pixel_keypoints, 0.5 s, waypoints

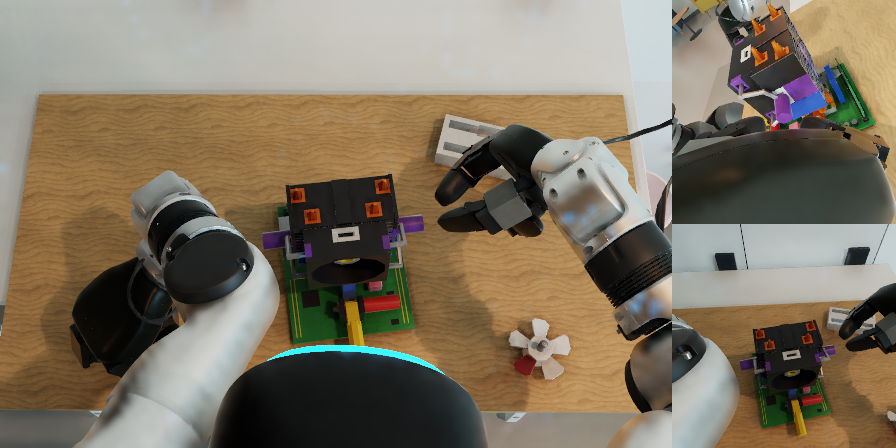R 105 -13 802, -85 41 32, 1 -61 80, 27, tips -30 66 135, -29 100 127, -56 40 57. L -195 121 852, 9 51 86, -88 44 -17, 16, tips 0 71 130, 4 94 133, 43 42 57. Camera 859, -1 -38 -92

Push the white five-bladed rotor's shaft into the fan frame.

R730396500614505497609455503t500501500m500500500 L268600502296686504314672501i500500500
